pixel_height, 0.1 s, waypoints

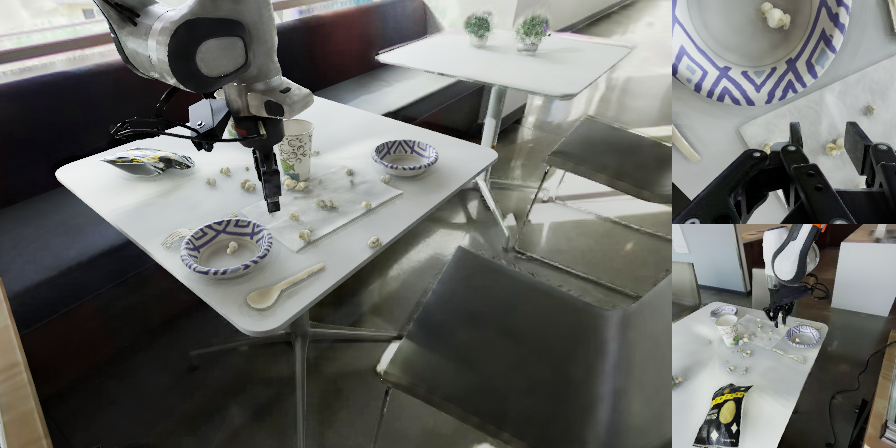R -120 404 647, 4 100 1, -27 0 96, 37. Camera 473, -1 58 82, 100 2 0

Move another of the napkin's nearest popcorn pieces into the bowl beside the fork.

R291191065500578504499
